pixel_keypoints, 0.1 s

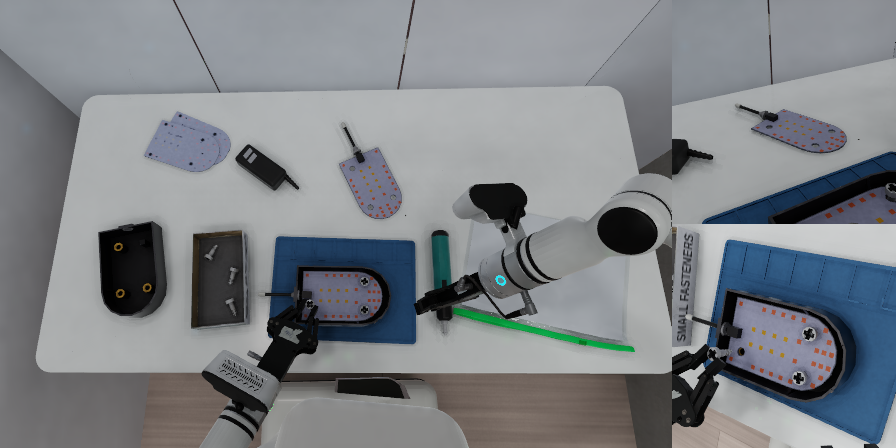R 145 127 678, -44 41 80, 86 -8 51, 22. L -50 149 759, 41 -63 66, 90 41 -16, 16. Camera 852, -3 -28 -96

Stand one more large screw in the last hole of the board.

R647586500583625502601618498 L439715510481634509465623508
